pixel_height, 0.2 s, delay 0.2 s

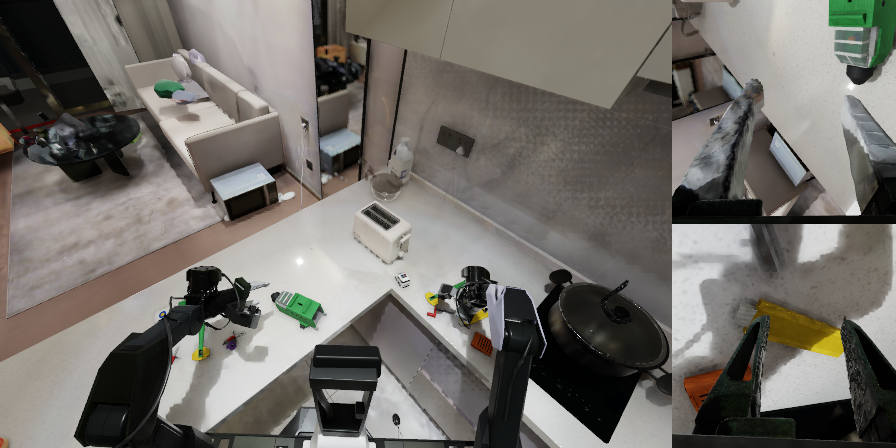R 446 911 467, 21 94 29, 57 -35 74, 41. L -224 718 422, 54 61 58, -35 79 -50, 52. Camera 966, 0 72 70, 100 0 0

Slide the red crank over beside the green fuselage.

R454311058528550522500 L259293248500500500501
